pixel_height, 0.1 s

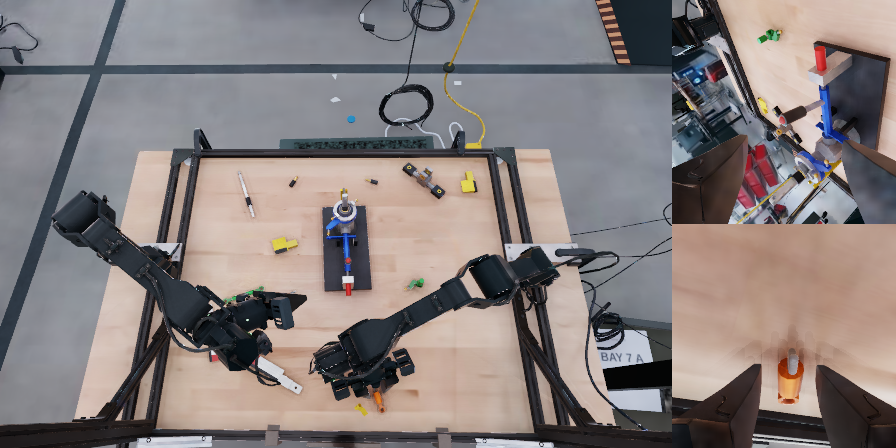R 72 1004 26, 16 87 -46, 95 -1 32, 30. L -102 829 199, 74 52 42, -64 73 24, 50. Camera 1023, -2 92 40, 100 2 0

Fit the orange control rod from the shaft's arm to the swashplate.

R377393014500500500496 L294298195500500500501
